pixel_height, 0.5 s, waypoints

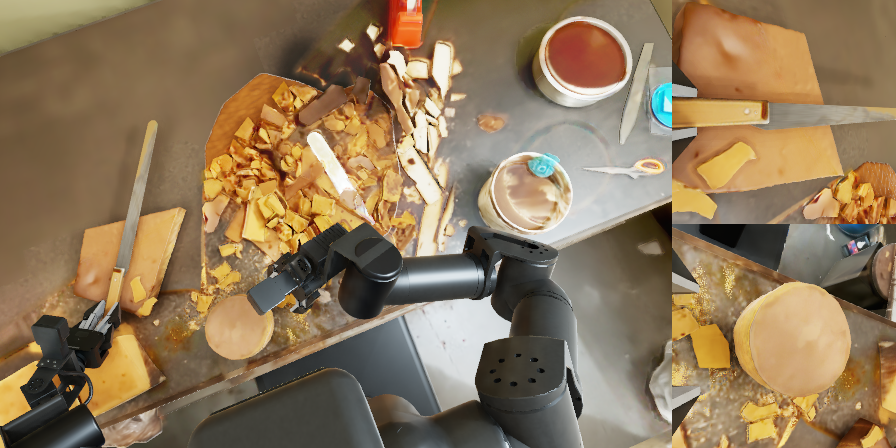R -102 906 10, -41 86 -30, -60 -1 80, 69. L -476 951 -29, 10 70 70, 99 0 -14, 23. Camera 1017, 0 99 16, 100 0 0

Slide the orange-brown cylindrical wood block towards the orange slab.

R277299054500500500501 L107311068499500500527
